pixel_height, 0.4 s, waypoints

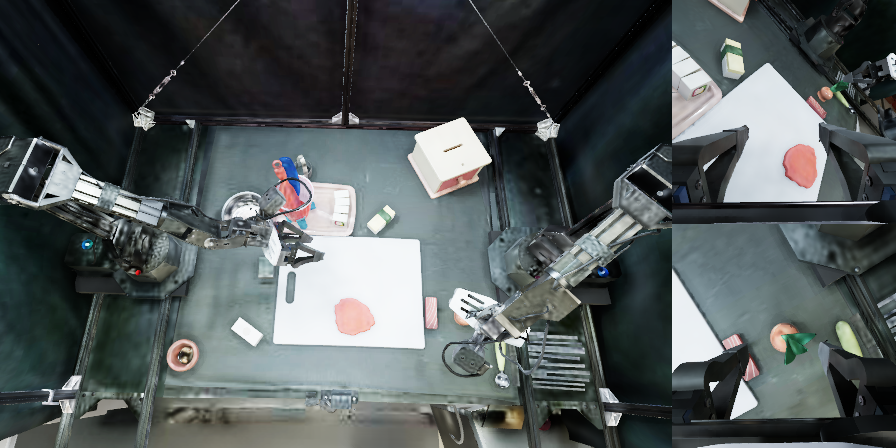R 322 854 136, 12 97 21, 85 1 -53, 67. L -37 814 266, 89 45 5, 36 -61 -71, 66. Camera 967, 1 93 37, 100 -1 0

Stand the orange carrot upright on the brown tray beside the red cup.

R469316050500468499500 L314247153500500500500
